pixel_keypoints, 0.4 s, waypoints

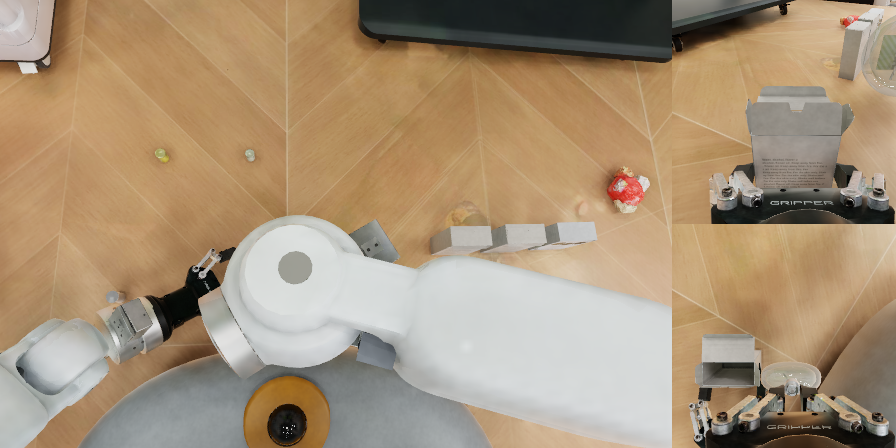R -59 106 554, -11 23 97, 53 84 -14, 14. L -132 75 708, 68 -32 66, 52 84 -13, 74. Camera 776, 11 -22 -97

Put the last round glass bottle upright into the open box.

R420510546422524536432551537 L361612503437599503412533502
